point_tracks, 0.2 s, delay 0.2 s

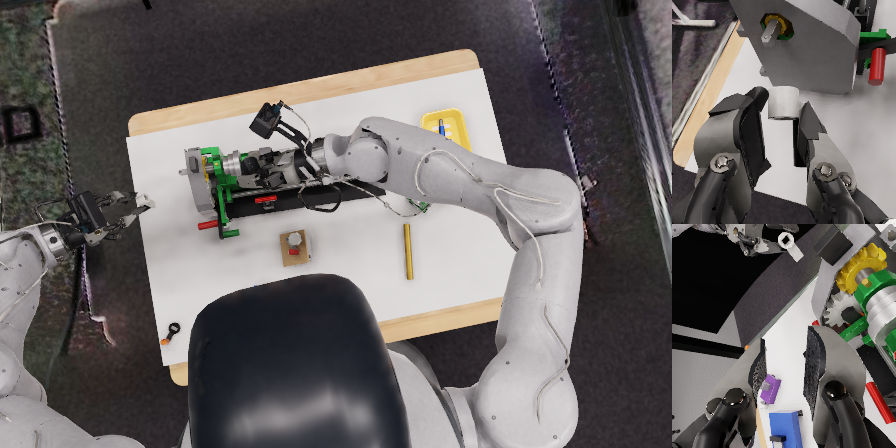R -167 -85 1169, -93 17 32, 18 -57 80, 24. L -383 -40 1239, 81 -45 37, 45 89 10, 17. Camera 1361, 0 -15 -99
0: (304.4, 164.3, 1.130)
1: (240.3, 183.7, 1.151)
2: (247.4, 171.1, 1.187)
10: (76.5, 231.8, 1.195)
11: (141.2, 211.9, 1.241)
12: (131.9, 194.6, 1.237)

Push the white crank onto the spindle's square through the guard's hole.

0: (289.1, 135.6, 1.114)
1: (227.6, 156.8, 1.149)
2: (237.1, 144.0, 1.183)
10: (86.9, 206.7, 1.192)
11: (148.6, 190.5, 1.258)
12: (145.1, 180.8, 1.253)
